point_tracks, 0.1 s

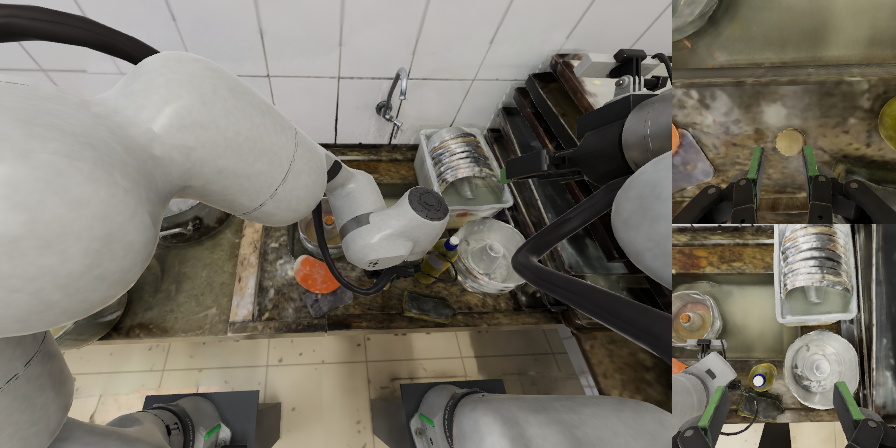R 311 -76 440, -7 3 100, 100 -3 7, 91. L 128 143 720, -5 51 86, 100 -1 7, 39. Camera 864, 5 -51 -86
0: (609.8, 156.0, 0.320)
1: (497.0, 177.0, 0.436)
2: (562.6, 176.0, 0.443)
10: (395.6, 260.2, 0.617)
11: (395.7, 278.4, 0.722)
12: (373.6, 278.8, 0.718)

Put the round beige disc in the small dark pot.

10: (396.6, 260.6, 0.619)
11: (396.9, 278.7, 0.724)
12: (374.6, 279.2, 0.720)
